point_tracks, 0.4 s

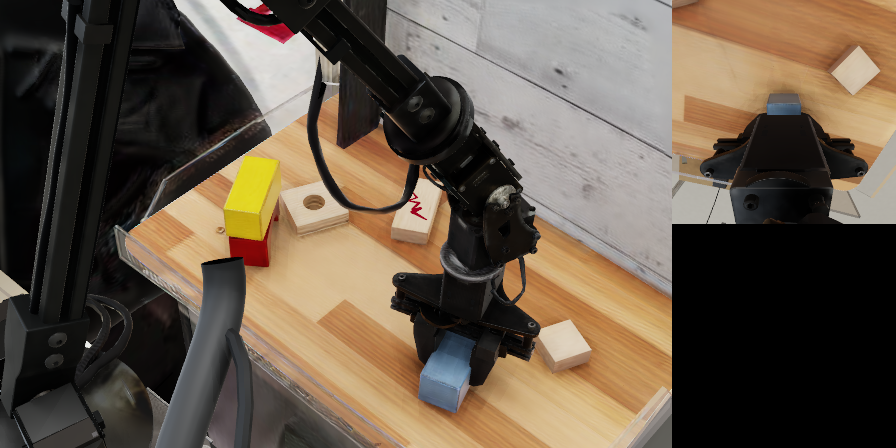R 83 89 719, -1 70 71, 89 33 -31, 28. Camera 598, 0 -70 -72
0: (475.1, 232.1, 0.634)
1: (424.9, 341.3, 0.727)
2: (490.2, 367.1, 0.712)

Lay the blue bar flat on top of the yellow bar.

0: (422.2, 146.4, 0.624)
1: (397.2, 275.3, 0.713)
2: (424.2, 285.4, 0.706)
